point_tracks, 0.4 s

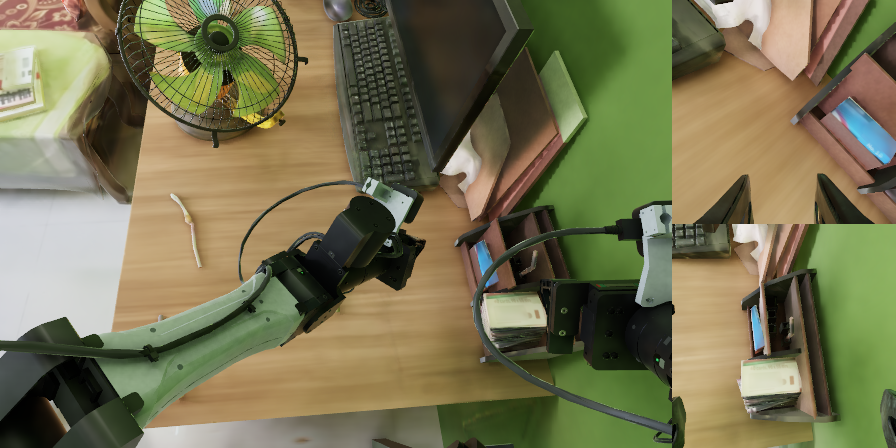R 259 63 396, 8 -23 97, 100 -4 -9, 98. L 111 24 614, 67 -19 72, 72 39 -57, 33. Camera 675, 3 -43 -90
0: (697.5, 355.9, 0.279)
1: (538.0, 290.0, 0.401)
2: (665.5, 287.0, 0.390)
10: (359.4, 260.4, 0.528)
11: (423.8, 247.5, 0.599)
12: (395.1, 233.0, 0.629)

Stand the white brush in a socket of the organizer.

0: (697.4, 355.8, 0.279)
1: (537.9, 290.0, 0.401)
2: (665.3, 287.0, 0.390)
10: (318.4, 245.5, 0.514)
11: (381.2, 236.0, 0.600)
12: (344.3, 226.0, 0.631)
